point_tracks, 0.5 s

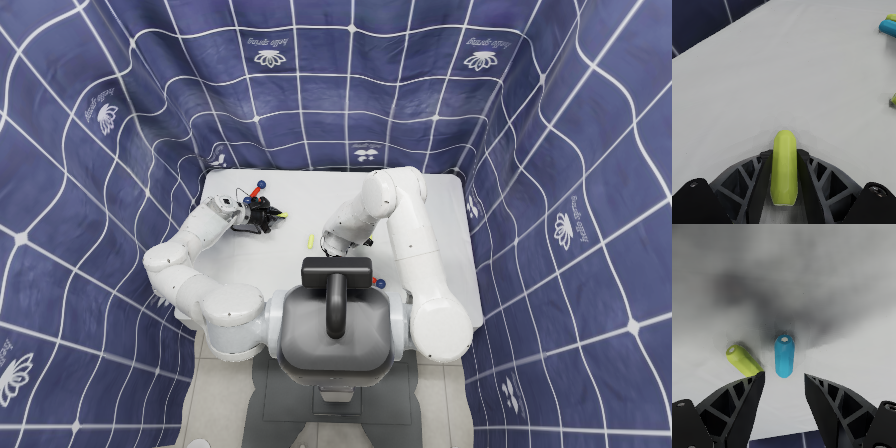R 77 27 1320, 25 0 97, -87 -43 23, 32. L -204 -27 1390, 68 5 73, 41 80 -43, 18. Camera 1230, 0 -47 -88
0: (350.7, 232.5, 1.204)
1: (364.8, 234.9, 1.314)
2: (351.5, 228.4, 1.326)
10: (252.6, 214.3, 1.303)
11: (282.1, 220.7, 1.382)
12: (278.5, 212.4, 1.398)

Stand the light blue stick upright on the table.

0: (351.9, 234.8, 1.238)
1: (365.2, 237.0, 1.349)
2: (352.8, 231.0, 1.360)
10: (259.4, 204.0, 1.268)
11: (284.2, 212.9, 1.362)
12: (283.6, 206.6, 1.368)
